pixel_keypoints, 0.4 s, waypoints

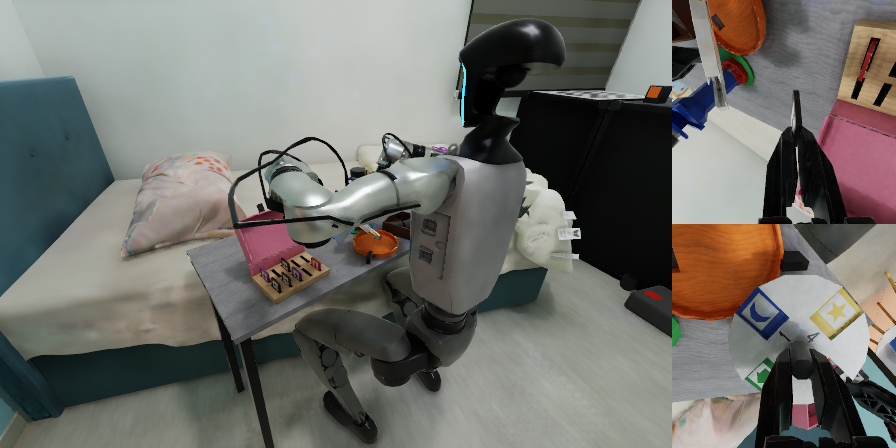R 79 -21 761, -40 91 13, -11 9 -99, 15. L -33 -6 693, 19 43 88, -73 66 -16, 3. Camera 563, 0 -87 -49

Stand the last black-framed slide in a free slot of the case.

R549424500530487491530489510 L475473519468528489475524495
